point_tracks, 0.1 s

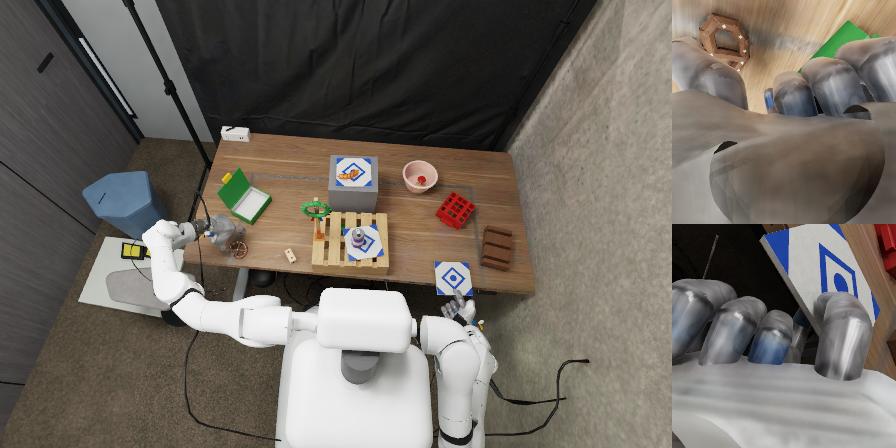R 475 265 1424, -23 -86 46, 1 -48 -88, 4, tips -42 -162 214, -44 -188 216, -19 -163 136, 2 -167 131, 22 -172 125. L -428 64 1465, -5 44 90, 57 -72 39, 76, tips -50 122 216, -54 217 217, -11 152 137, 10 155 132, 31 158 127. Camera 1379, 1 -48 -88
0: (466.7, 319.7, 1.369)
1: (453.9, 291.2, 1.435)
2: (455.7, 289.3, 1.414)
3: (-0.042, -0.162, 0.214)
4: (-0.044, -0.188, 0.216)
5: (-0.019, -0.163, 0.136)
6: (0.002, -0.167, 0.131)
7: (0.022, -0.172, 0.125)
10: (225.5, 226.9, 1.358)
11: (239.9, 231.0, 1.484)
12: (223.8, 248.4, 1.446)
13: (-0.050, 0.122, 0.216)
14: (-0.054, 0.217, 0.217)
15: (-0.011, 0.152, 0.137)
16: (0.010, 0.155, 0.132)
17: (0.031, 0.158, 0.127)

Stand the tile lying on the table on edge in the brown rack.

0: (467.3, 320.5, 1.362)
1: (454.6, 291.7, 1.427)
2: (456.1, 290.1, 1.409)
4: (-0.044, -0.189, 0.217)
10: (225.5, 227.0, 1.357)
11: (240.0, 230.9, 1.484)
12: (223.7, 248.5, 1.446)
13: (-0.050, 0.123, 0.216)
